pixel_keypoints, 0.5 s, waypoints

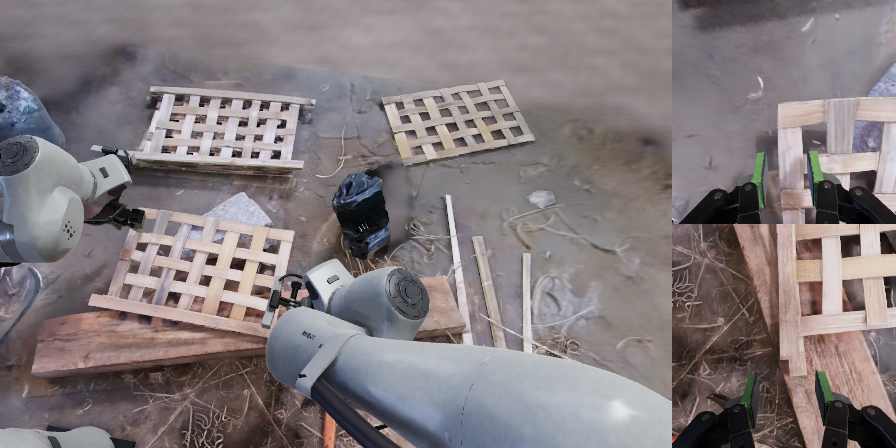R -72 203 843, -48 34 81, 18 -86 47, 54. L -436 0 961, 3 27 96, 98 16 -8, 39. Camera 950, 0 -47 -88

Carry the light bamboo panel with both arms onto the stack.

R488645498453688500462633496 L266470500312499500282492501
